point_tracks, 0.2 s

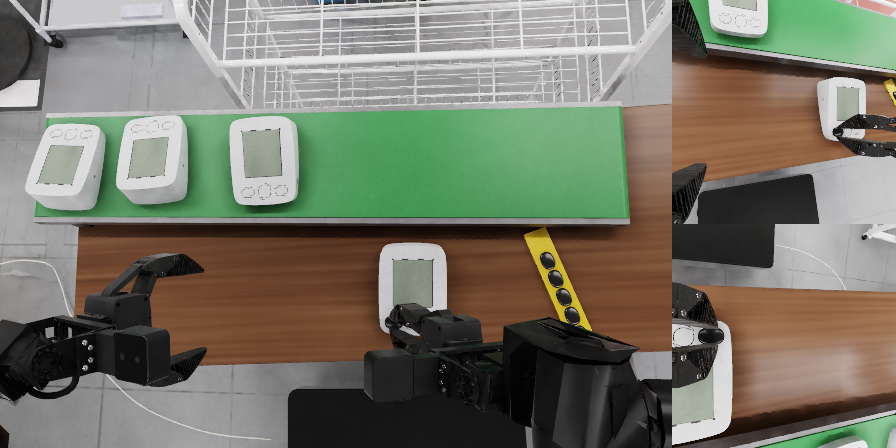R 84 142 805, -36 -6 93, 0 -100 -6, 15. L -161 109 749, 57 -5 82, 1 100 6, 97. Camera 905, -12 -19 -98
0: (441.5, 346.8, 0.693)
1: (396.2, 337.2, 0.806)
2: (396.3, 312.6, 0.803)
10: (134.1, 326.3, 0.650)
11: (214.1, 352.1, 0.752)
12: (211.8, 263.0, 0.745)

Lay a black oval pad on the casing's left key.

0: (441.5, 346.9, 0.693)
1: (396.2, 336.2, 0.806)
2: (396.2, 313.8, 0.804)
10: (134.1, 326.2, 0.650)
11: (214.1, 352.1, 0.752)
12: (211.7, 262.8, 0.745)
